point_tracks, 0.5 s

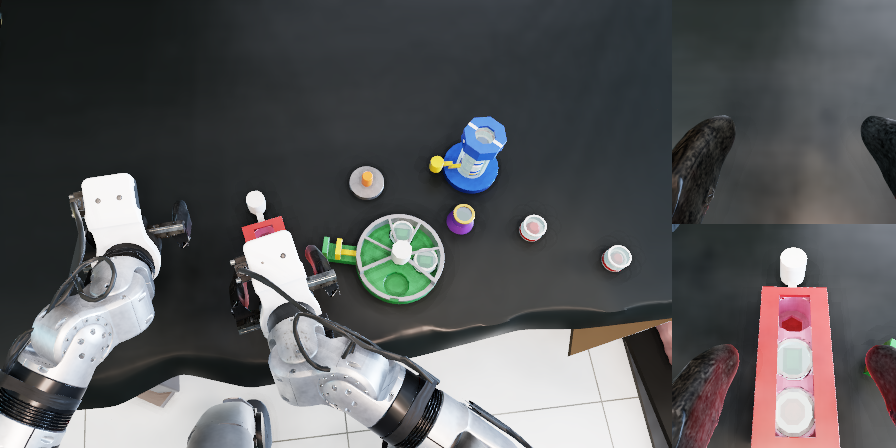R -67 46 693, -23 -47 85, 96 -28 10, 69. L -221 -11 701, -14 -48 87, 98 -16 6, 69. Camera 723, 0 -35 -94
0: (294.6, 330.7, 0.590)
1: (238.3, 276.4, 0.688)
2: (314.3, 254.2, 0.697)
10: (126.0, 271.9, 0.597)
11: (181.7, 207.8, 0.704)
12: (103.5, 220.6, 0.698)

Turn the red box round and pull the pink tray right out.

0: (291.4, 329.3, 0.613)
1: (236.6, 276.9, 0.710)
2: (311.0, 255.0, 0.720)
10: (126.0, 272.0, 0.597)
11: (181.9, 207.8, 0.704)
12: (103.4, 220.6, 0.698)
